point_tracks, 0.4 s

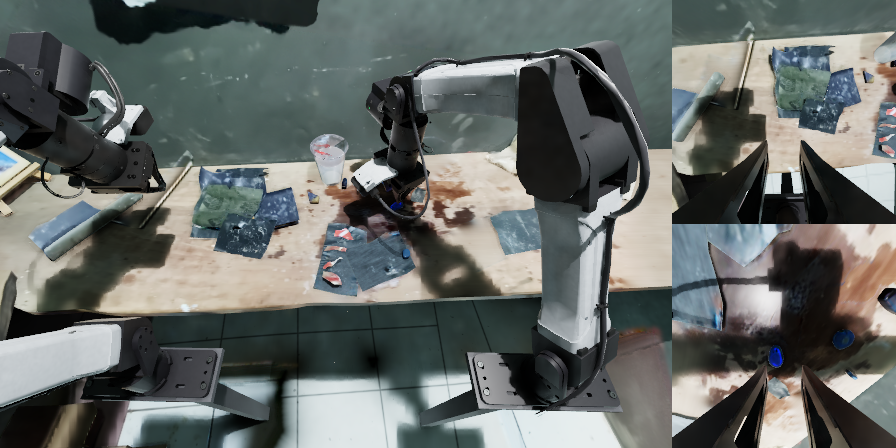R 129 -69 679, 1 57 82, -51 -70 50, 37. L -308 -65 510, 5 20 98, 100 0 -5, 34. Camera 559, -3 -58 -81
0: (404.0, 150.4, 0.580)
1: (402.9, 201.1, 0.665)
2: (387.2, 184.1, 0.693)
10: (87.6, 153.6, 0.393)
11: (164.3, 184.5, 0.509)
12: (132.4, 184.7, 0.511)

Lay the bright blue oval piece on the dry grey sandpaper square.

0: (405.4, 152.1, 0.581)
1: (405.4, 203.1, 0.663)
2: (389.8, 186.6, 0.693)
10: (87.5, 153.4, 0.393)
11: (164.4, 184.4, 0.509)
12: (132.2, 184.6, 0.511)
